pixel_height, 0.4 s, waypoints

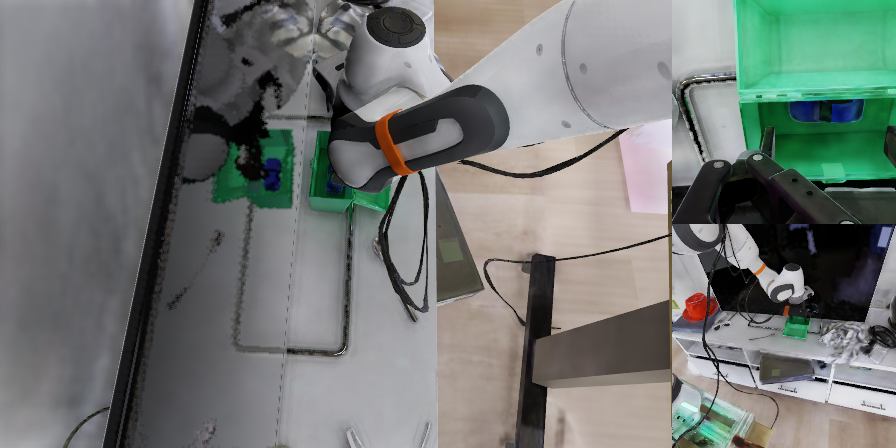R 10 758 411, -18 98 2, -14 0 -99, 79. Camera 828, 1 94 35, 100 -1 0

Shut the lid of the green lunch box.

R365155109473529511489
